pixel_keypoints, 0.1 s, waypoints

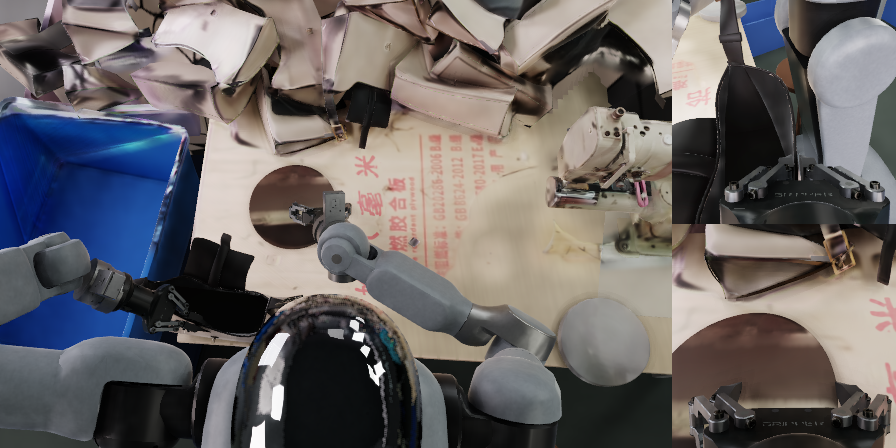R -46 -51 1309, -19 -33 92, 98 -5 18, 92. L -244 197 1077, 71 44 54, -32 90 -30, 8. Camera 1238, 2 -32 -95

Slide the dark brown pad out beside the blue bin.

R471494497440471496485467497 L316621499371662500374648498
